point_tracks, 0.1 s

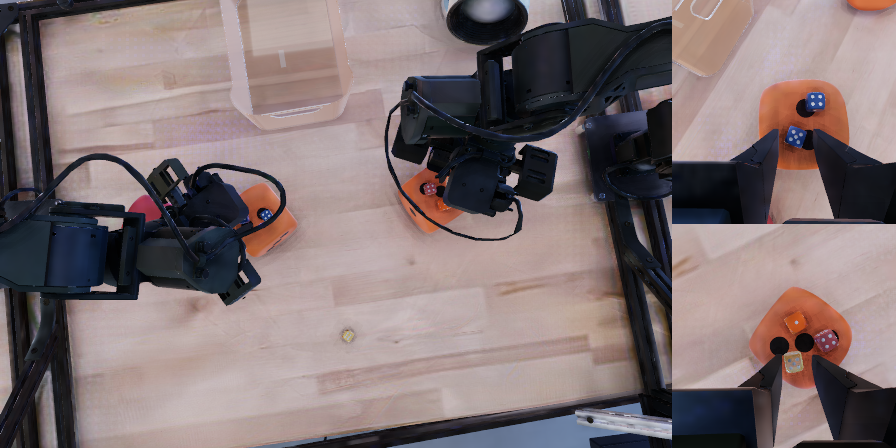R 157 -60 607, -8 33 94, -95 -30 3, 23. L -131 -6 607, 40 -21 89, 58 81 -7, 24. Camera 703, -1 -9 -100
0: (489.9, 132.3, 0.494)
1: (469.7, 183.7, 0.606)
2: (438.7, 173.9, 0.607)
10: (172.0, 242.4, 0.500)
11: (246.9, 233.4, 0.605)
12: (228.0, 206.3, 0.608)

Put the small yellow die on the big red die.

0: (514.5, 121.2, 0.468)
1: (494.2, 178.8, 0.580)
2: (451.1, 165.3, 0.582)
10: (164.5, 244.4, 0.478)
11: (242.8, 237.3, 0.584)
12: (225.4, 208.5, 0.586)
